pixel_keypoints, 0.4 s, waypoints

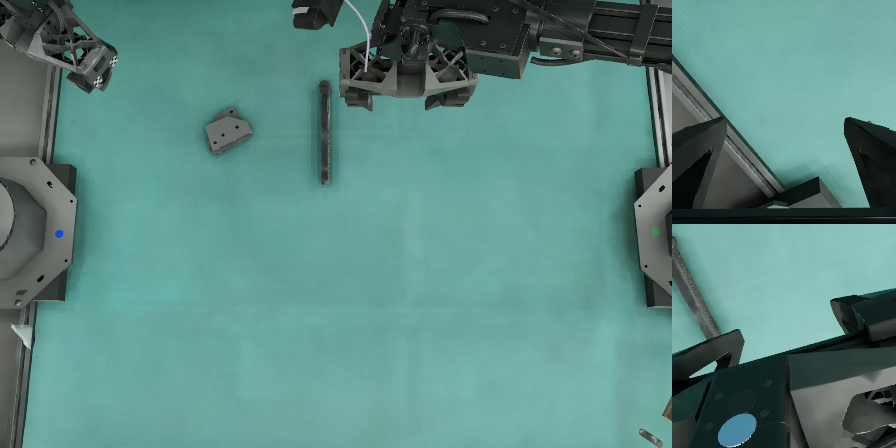R 79 -152 736, 1 19 98, 100 0 -1, 64. L -327 -199 760, 1 19 98, 85 52 -11, 65. Camera 805, -2 -20 -98

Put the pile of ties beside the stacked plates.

R575255509530323508601321507 L197193500273294500218242500
